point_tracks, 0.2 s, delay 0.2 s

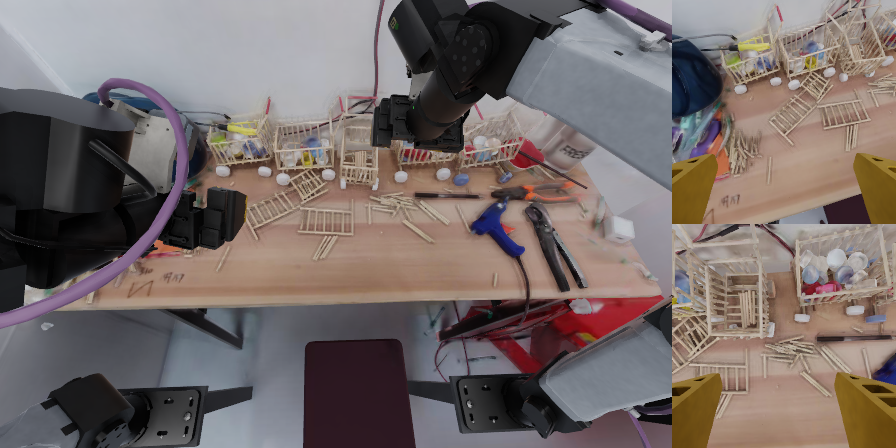R 120 -139 472, -5 5 100, 100 7 4, 77. L -180 -39 365, 13 -31 94, 97 21 -7, 93. Camera 540, 3 -47 -88
0: (436.4, 108.4, 0.352)
1: (379.0, 138.8, 0.470)
2: (435.9, 143.4, 0.474)
10: (117.1, 221.6, 0.252)
11: (238.7, 202.6, 0.361)
12: (156.6, 184.8, 0.369)

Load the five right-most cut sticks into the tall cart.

0: (463.3, 118.2, 0.328)
1: (394.6, 149.2, 0.448)
2: (463.2, 153.3, 0.448)
10: (117.1, 221.6, 0.252)
11: (238.7, 202.5, 0.361)
12: (156.5, 184.7, 0.369)
